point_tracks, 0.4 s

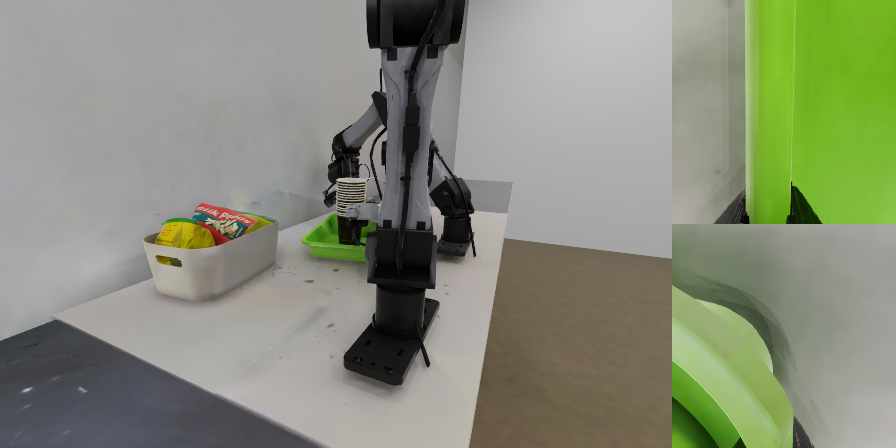R 57 -19 1084, 5 98 -20, 22 18 96, 7. L 104 64 723, -17 76 63, 23 -59 78, 11. Camera 265, 1 -97 -24
0: (351.5, 182.5, 1.108)
1: (352.9, 217.3, 1.071)
2: (354.4, 219.0, 1.097)
10: (400.5, 209.9, 0.648)
11: (385.3, 249.4, 0.735)
12: (383.5, 258.8, 0.711)

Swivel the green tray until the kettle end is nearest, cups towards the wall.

0: (365.5, 180.3, 1.132)
1: (362.7, 214.4, 1.100)
2: (365.5, 216.0, 1.123)
10: (372.0, 205.9, 0.665)
11: (370.6, 245.6, 0.752)
12: (365.0, 252.9, 0.734)
